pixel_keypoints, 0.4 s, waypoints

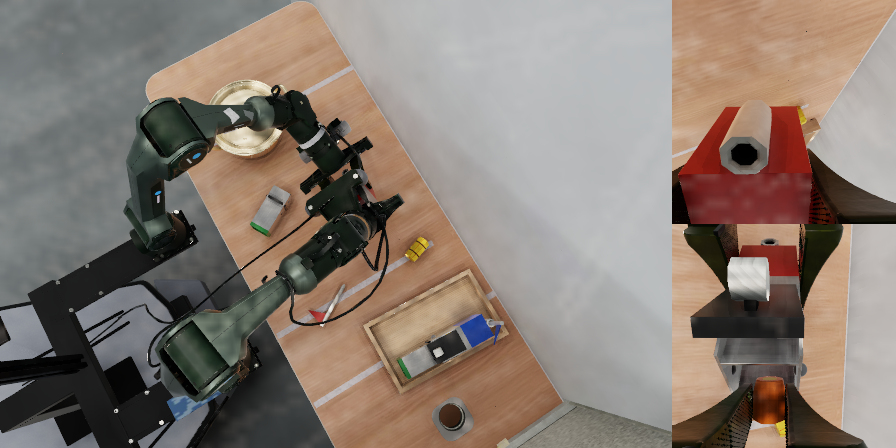R 61 -11 972, 23 -15 96, 80 -54 -27, 18. L 41 -70 1053, 60 65 47, 80 -54 -26, 48. Camera 1102, 0 -20 -98

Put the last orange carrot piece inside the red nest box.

R519501519526492515535483520 L484386500524444506516454495
